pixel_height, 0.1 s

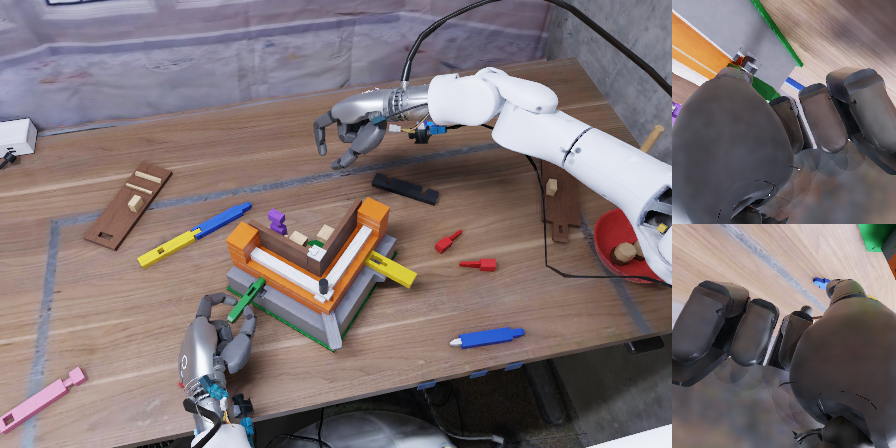R -12 710 624, -41 88 -22, 51 3 -86, 26, tips -31 -140 247, -30 -175 249, -8 -135 151, 11 -139 143, 32 -146 135. L -159 810 388, 45 38 81, -88 4 47, 16, tips -20 154 238, -19 176 237, 0 141 147, 18 144 139, 35 150 128. Camera 883, 0 83 56, 100 0 0

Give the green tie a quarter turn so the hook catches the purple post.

R329158173500500500503t500499500m500500500 L241308071499500500517t498494503i498507502r500500500
